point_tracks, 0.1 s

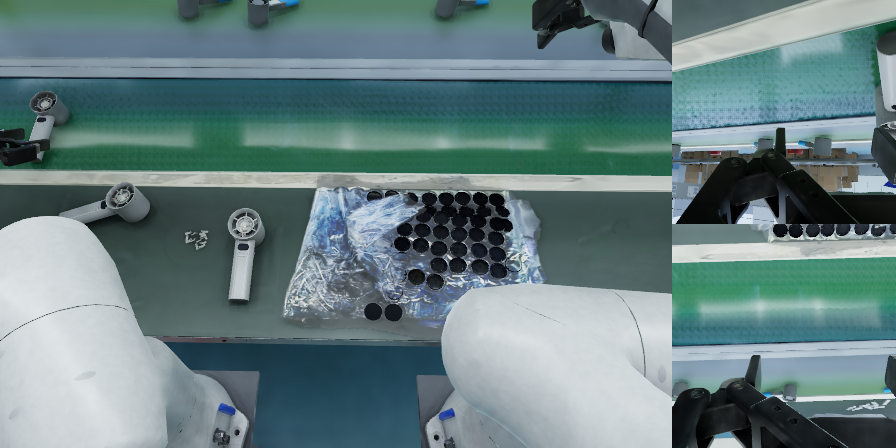R 278 -206 523, 0 11 99, -100 -5 0, 88. L -580 -162 874, 38 -30 87, -89 -36 27, 64. Camera 717, -1 -56 -83
0: (651.5, -24.3, 0.404)
1: (626.4, 45.8, 0.523)
2: (532.3, 41.6, 0.523)
10: (-35.7, 149.3, 0.769)
11: (17.2, 132.7, 0.885)
12: (48.8, 146.3, 0.863)

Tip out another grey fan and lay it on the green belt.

10: (-30.4, 152.2, 0.781)
11: (32.3, 133.8, 0.891)
12: (55.9, 154.6, 0.861)
